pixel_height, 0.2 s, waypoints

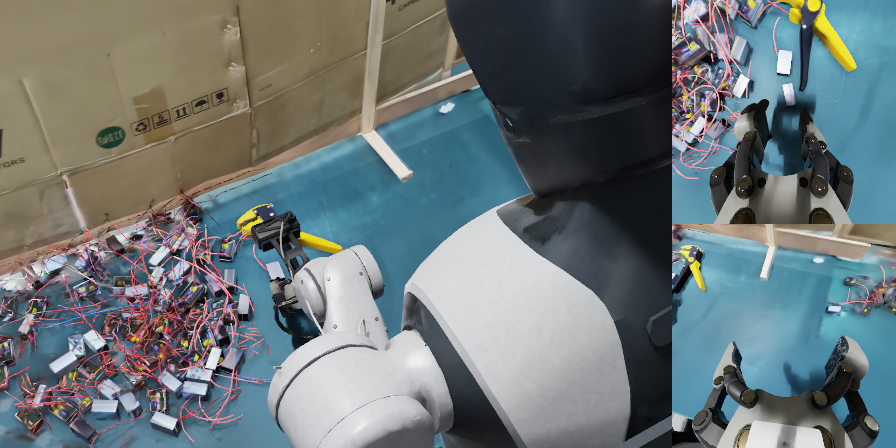R 358 1001 922, -56 60 58, 72 1 69, 121. L -62 1102 746, -27 82 51, 88 0 48, 38. Camera 1171, 0 78 62, 100 0 0

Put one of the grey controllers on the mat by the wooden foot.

L299291067500500500499
